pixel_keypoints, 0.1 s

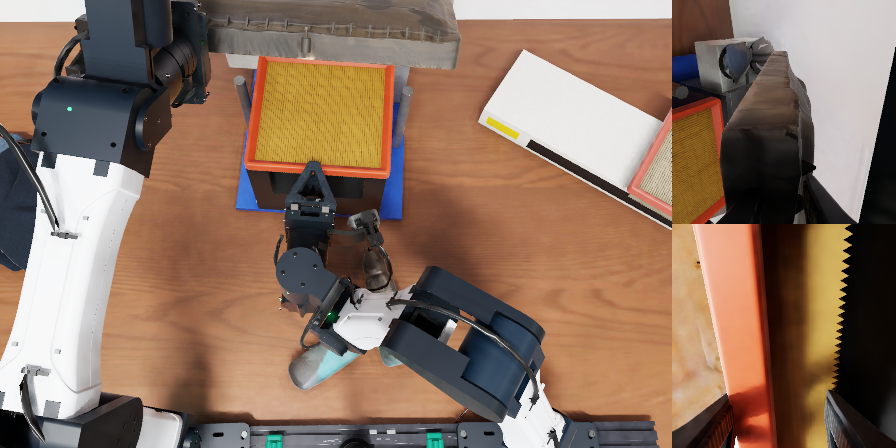R -32 -69 817, 7 -94 35, -5 34 94, 42. L -162 -217 631, 4 -57 82, 4 -82 -57, 20. Camera 898, 1 -35 -94

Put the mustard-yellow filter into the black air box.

R470548492477414488478443494 L324268506354190508357237503
